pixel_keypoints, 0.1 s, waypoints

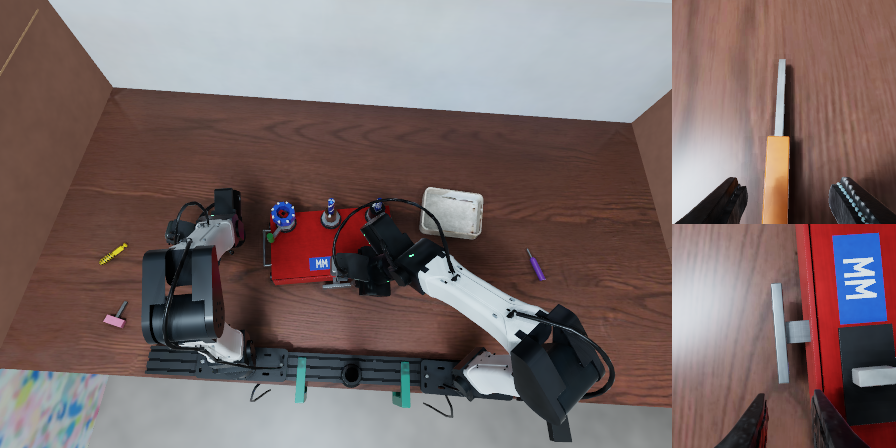R 42 124 846, -49 30 82, 0 -94 34, 21. L -352 63 920, -70 20 68, 10 -92 37, 35. Camera 931, 1 -38 -92

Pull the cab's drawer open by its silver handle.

R540562516511594512509573510 L382526504361526501356553503
